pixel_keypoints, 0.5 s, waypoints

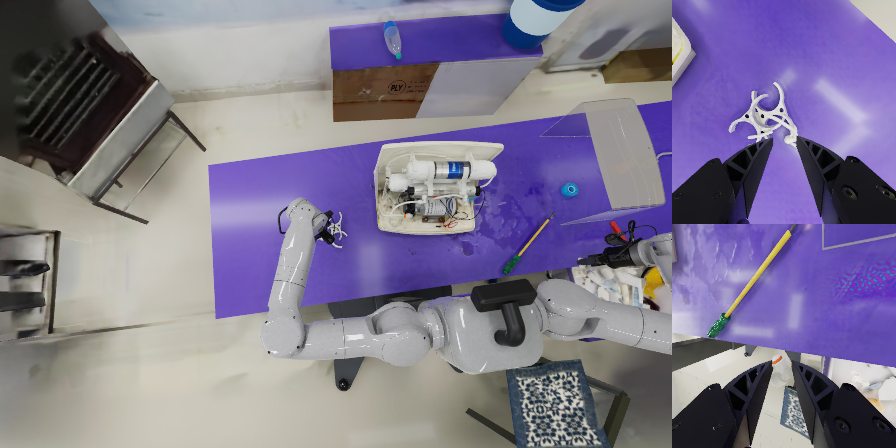R 890 143 1113, -38 25 89, 91 -5 40, 24. L -56 33 1118, 10 20 97, -66 74 -9, 40. Camera 1381, 0 -22 -98

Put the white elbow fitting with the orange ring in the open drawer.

R819578489782581507787580492 L475499535473517530482502533
